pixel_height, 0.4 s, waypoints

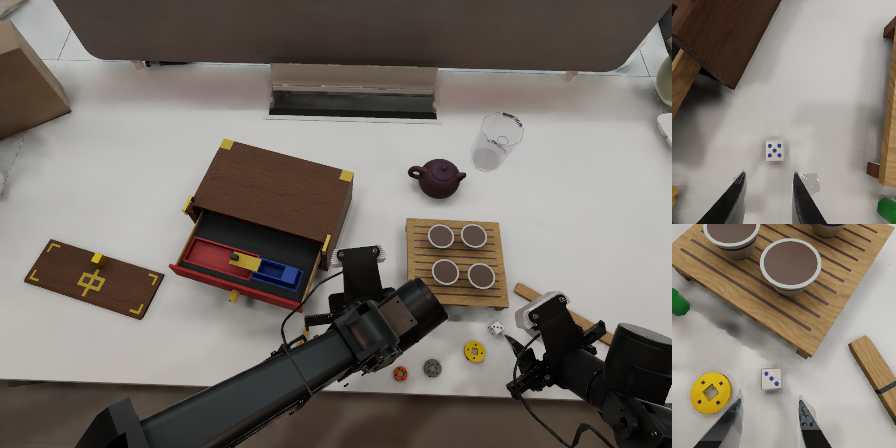R 294 689 139, -33 73 60, 86 -2 51, 34. L 40 678 192, -6 85 52, 99 -1 13, 26. Camera 750, 0 90 44, 100 0 0

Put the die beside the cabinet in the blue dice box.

R519337063497493501501 L360301068501497502501
